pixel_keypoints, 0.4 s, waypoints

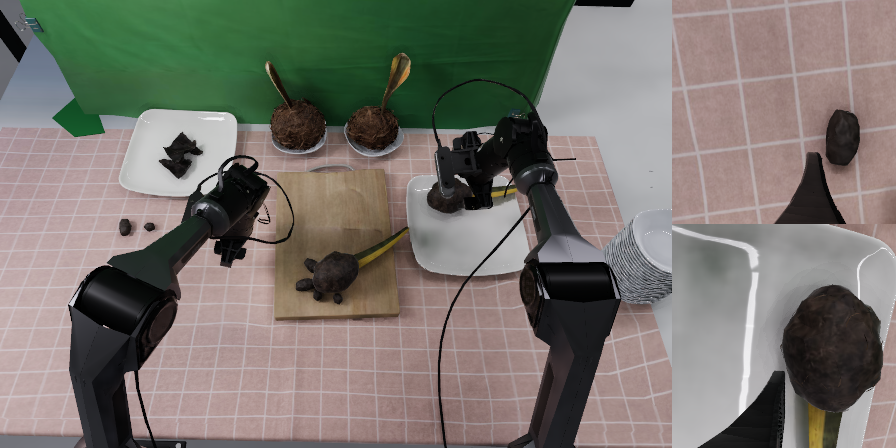R 243 -82 930, -17 22 96, -12 -97 20, 90. L -200 36 909, -27 41 87, 14 -88 46, 49. Camera 863, 2 -50 -87

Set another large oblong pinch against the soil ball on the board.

R652406500628480500618396501 L402494513401513508392552514
